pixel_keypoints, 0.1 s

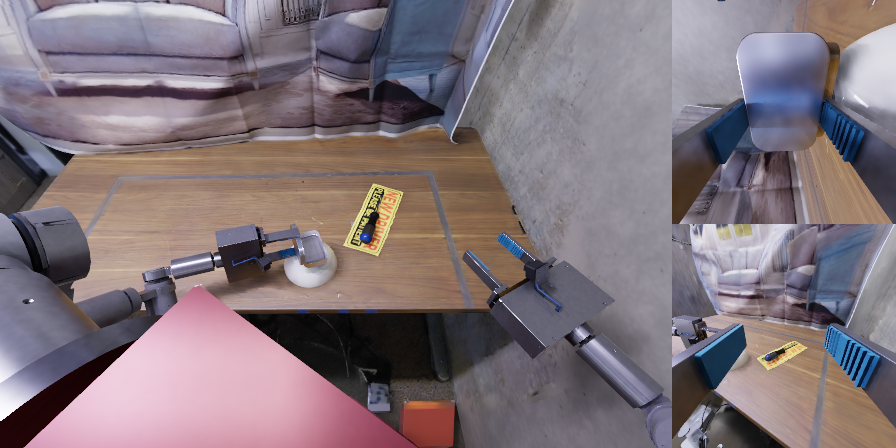R 267 46 559, -46 -65 60, 89 -37 28, 74. L -100 45 762, 94 -20 28, -9 65 76, 62. Base. Head 34 52. Camera 735, 0 -62 -78

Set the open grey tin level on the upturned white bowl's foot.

R711621500630556499672523501 L407545501458541497458513504 B500500500
